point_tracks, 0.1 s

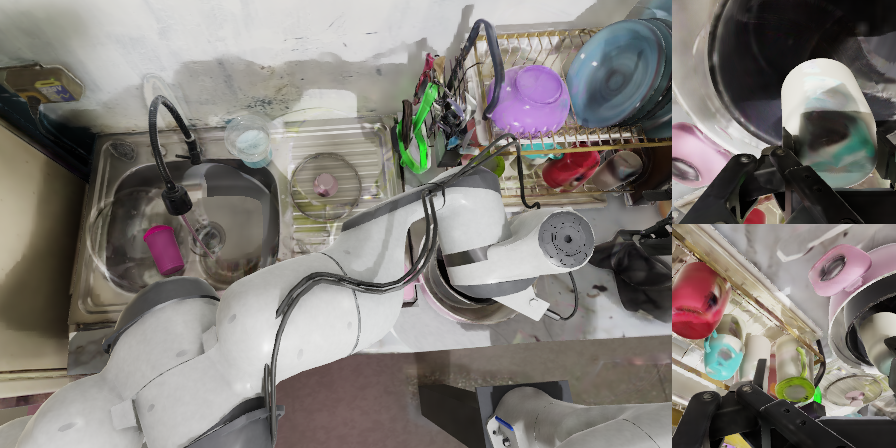R 511 -14 701, -34 2 94, -63 74 -24, 87. L 315 41 824, 12 7 99, -88 -45 13, 56. Camera 1101, 0 -31 -95
0: (718.2, 212.9, 0.588)
1: (647.0, 193.3, 0.713)
2: (618.6, 239.4, 0.688)
10: (510.0, 243.1, 0.705)
11: (474.4, 235.9, 0.829)
12: (509.5, 253.1, 0.819)

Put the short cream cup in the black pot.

0: (718.2, 213.0, 0.587)
1: (646.9, 193.4, 0.713)
2: (618.6, 239.5, 0.688)
10: (498.8, 249.9, 0.748)
11: (476.1, 246.0, 0.869)
12: (491.8, 253.5, 0.864)
